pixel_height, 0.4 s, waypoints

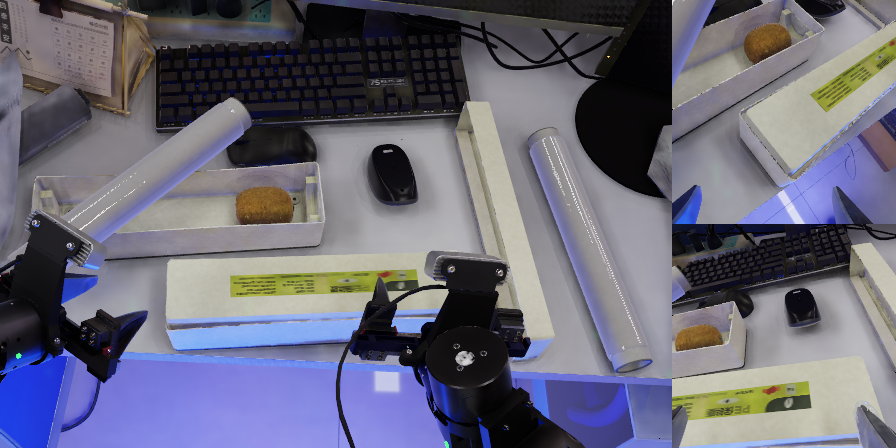R 144 687 315, -14 42 89, 98 19 6, 86. L -164 703 302, 57 58 58, 80 -22 -56, 68. Camera 848, 7 87 49, 100 -8 0

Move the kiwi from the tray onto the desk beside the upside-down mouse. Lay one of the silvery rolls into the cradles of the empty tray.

R375259152479494492500 L113240154501508517494
